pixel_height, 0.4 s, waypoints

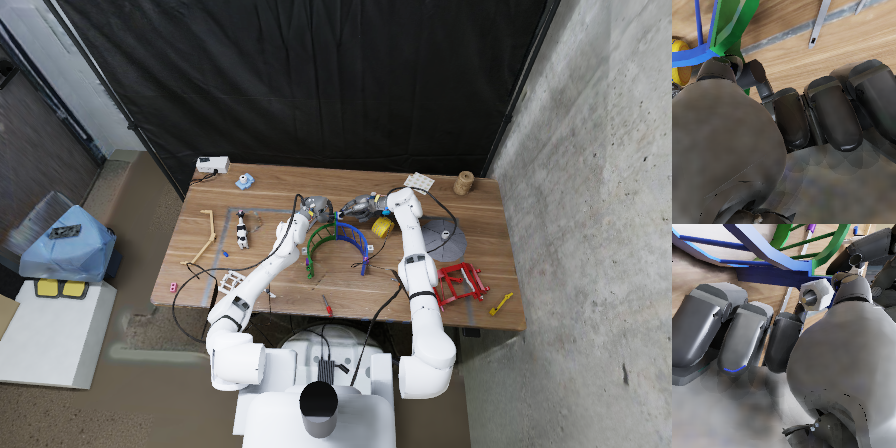R 32 1223 772, -74 41 -52, 2 -77 -64, 37, tips -75 -139 231, -71 -186 231, -31 -138 134, -12 -143 127, 7 -146 125. L -8 1225 770, 35 93 4, -13 0 99, 18, tips -50 157 218, -51 186 220, -18 147 127, 0 153 117, 17 159 112. Camera 1378, 1 86 51, 100 -1 0

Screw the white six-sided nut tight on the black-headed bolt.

R341217150542498503504i500500500l500500500 L331216152500500500482t500499500i500499500r500500500
